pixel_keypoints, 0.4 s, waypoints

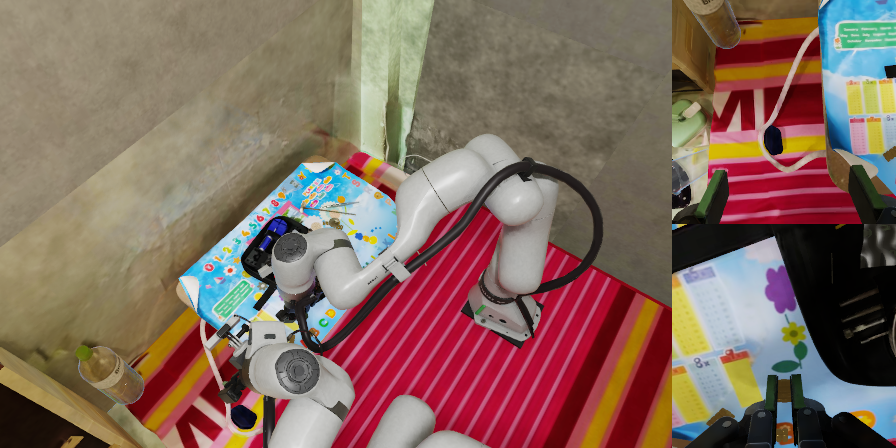R -90 238 1302, 0 56 83, 76 -54 36, 14. L -201 309 1074, -42 24 87, 59 -66 47, 91. Camera 1231, 0 -55 -84

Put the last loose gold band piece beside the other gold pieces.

R463604498458643497473626501
